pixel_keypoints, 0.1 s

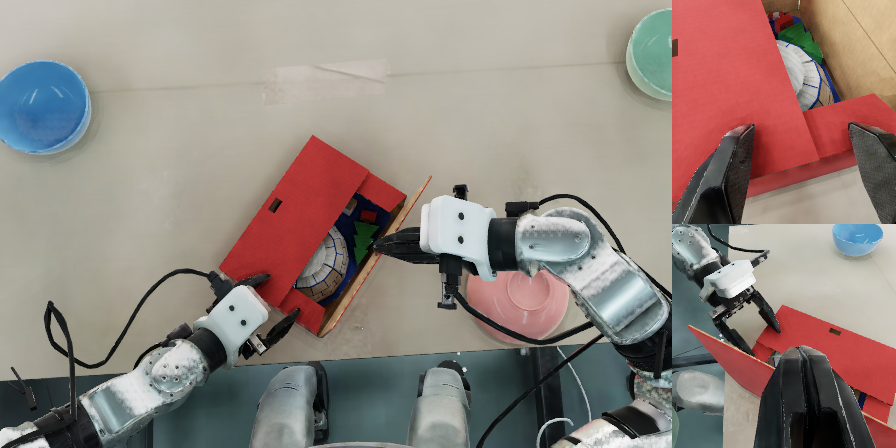R 49 24 608, -89 3 45, 8 -97 24, 0. L -69 90 754, 64 -44 63, 66 73 -16, 53. Camera 826, 0 -22 -98

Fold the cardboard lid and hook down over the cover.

R674529497550544498551514498 L369694501464646502423576503
